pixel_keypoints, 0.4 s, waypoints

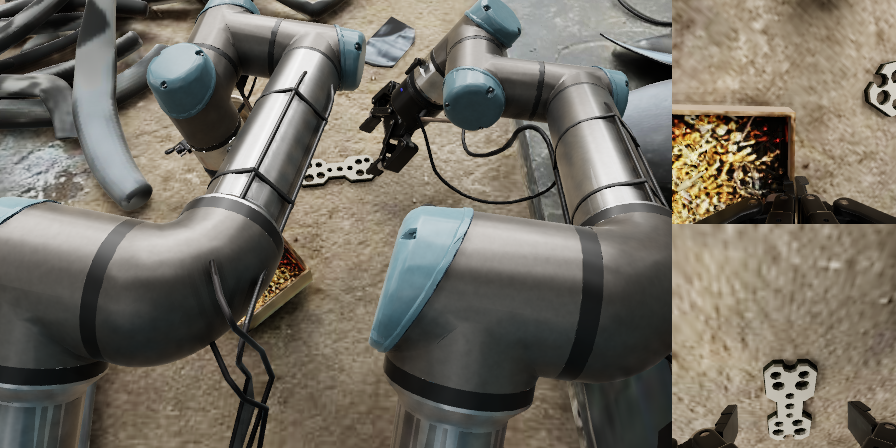R 53 -123 1023, -53 49 69, 10 85 -52, 88. L -101 -4 928, 25 54 80, 78 -60 16, 4. Camera 860, -1 -52 -85

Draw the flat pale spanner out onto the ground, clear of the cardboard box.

R574327500 L423423525446495520436505518
